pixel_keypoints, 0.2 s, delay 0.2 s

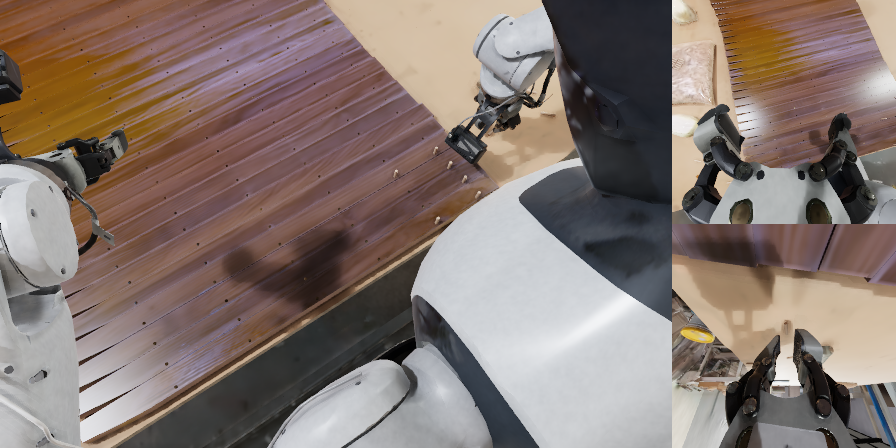R 309 -196 965, 18 27 95, -68 -67 31, 17. L -311 -82 561, -26 -41 87, 95 -29 14, 120. Camera 807, 1 -45 -89

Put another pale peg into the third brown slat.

R661315512664367509647348512
